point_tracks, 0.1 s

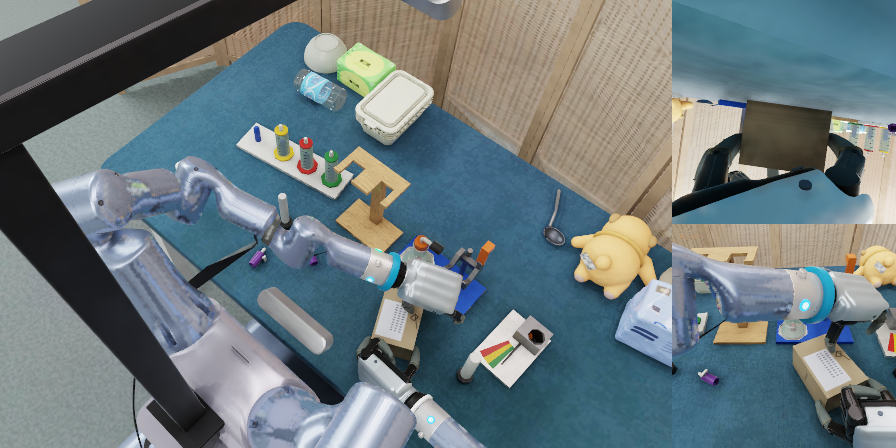R 108 235 1207, 33 -58 74, -94 -19 27, 82, tips 4 52 133, 5 151 140, -7 87 84, -25 86 81, -44 91 80. L 186 172 1197, 13 54 83, 94 19 -27, 75, tips -1 49 138, -1 141 146, 11 83 87, 29 84 82, 48 90 80. Camera 1196, 0 -51 -86
0: (374.3, 394.7, 1.118)
1: (417.9, 352.3, 1.194)
2: (366.6, 339.4, 1.221)
3: (0.004, 0.052, 0.133)
4: (0.005, 0.151, 0.140)
5: (-0.007, 0.087, 0.084)
6: (-0.025, 0.086, 0.081)
7: (-0.044, 0.091, 0.080)
10: (433.0, 285.4, 1.097)
11: (458.0, 319.6, 1.184)
12: (409.1, 308.4, 1.210)
13: (-0.001, 0.049, 0.138)
14: (-0.001, 0.141, 0.146)
15: (0.011, 0.083, 0.087)
16: (0.029, 0.084, 0.082)
17: (0.048, 0.090, 0.080)

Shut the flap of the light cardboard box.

0: (374.3, 394.7, 1.118)
1: (415.3, 351.6, 1.195)
2: (369.1, 340.1, 1.220)
4: (0.005, 0.152, 0.140)
10: (432.9, 286.8, 1.097)
11: (459.8, 321.7, 1.183)
12: (407.0, 309.5, 1.211)
